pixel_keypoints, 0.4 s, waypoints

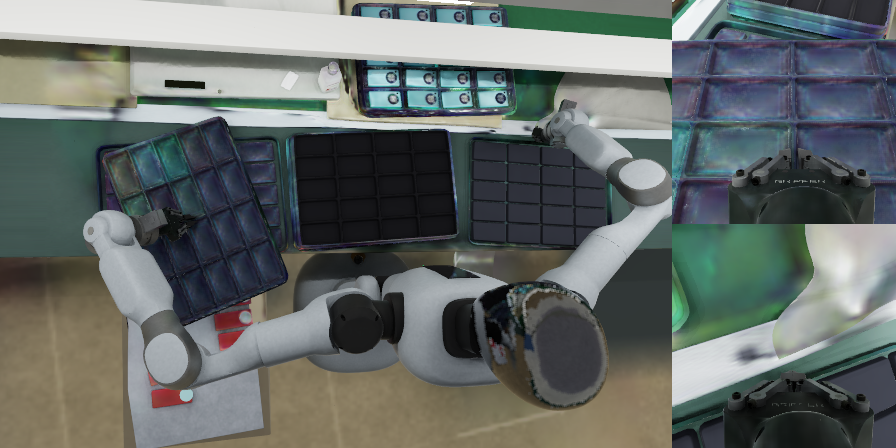R 720 -301 1526, 16 -5 99, 94 32 -13, 0. L -413 -12 1246, 34 -13 93, 39 92 -1, 10. Camera 1376, 15 -8 -98

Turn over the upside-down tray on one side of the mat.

R711367500697374500702376500 L330499483361496485358486485
